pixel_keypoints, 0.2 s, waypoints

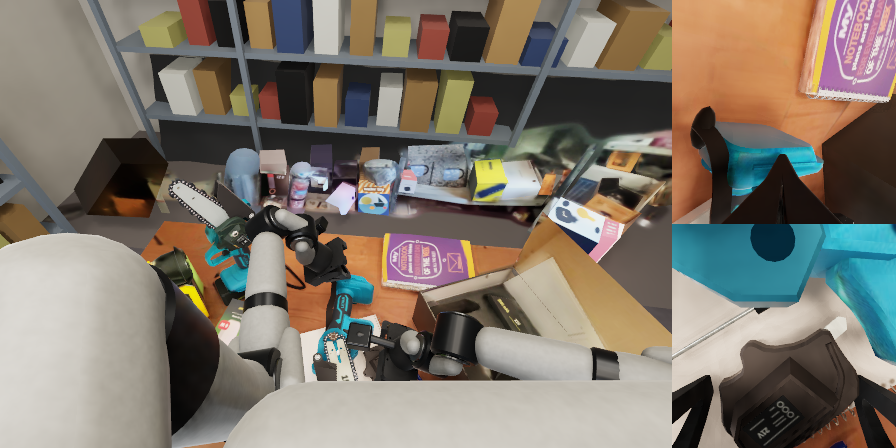R 89 287 666, -35 58 74, 22 -71 67, 88. L 25 113 748, 61 44 66, 78 -48 -39, 0. Base. Camera 702, 0 -70 -72

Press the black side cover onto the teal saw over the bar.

R574686501541739522546689481 L477548501514577501507583501 B500500500
